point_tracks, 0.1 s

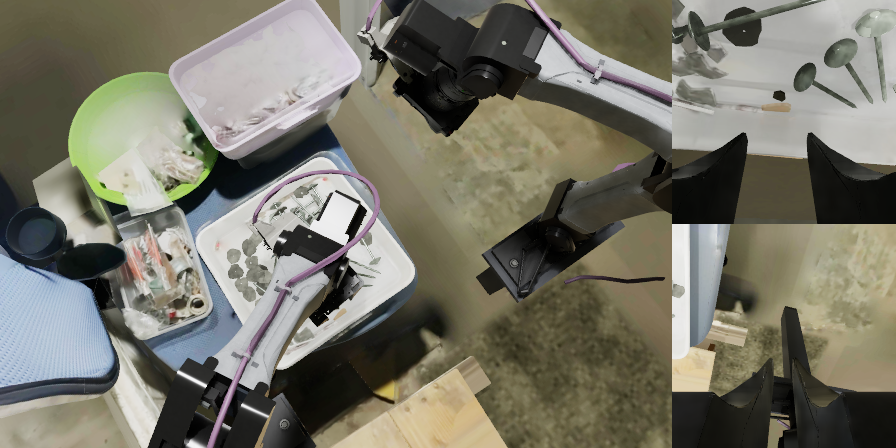R 143 -146 877, -20 2 98, 64 -75 15, 14. L -3 124 966, 0 23 97, 75 -64 16, 45. Camera 1022, 0 -24 -97
0: (471.8, 103.4, 0.760)
1: (429.3, 129.8, 0.875)
2: (444.0, 112.4, 0.880)
10: (333.7, 293.5, 0.849)
11: (349.4, 289.5, 0.971)
12: (318.3, 316.9, 0.961)

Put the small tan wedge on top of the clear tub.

0: (477.4, 100.2, 0.747)
1: (430.5, 125.2, 0.861)
2: (445.4, 107.9, 0.866)
10: (334.2, 295.7, 0.854)
11: (349.2, 292.9, 0.976)
12: (318.5, 320.2, 0.965)
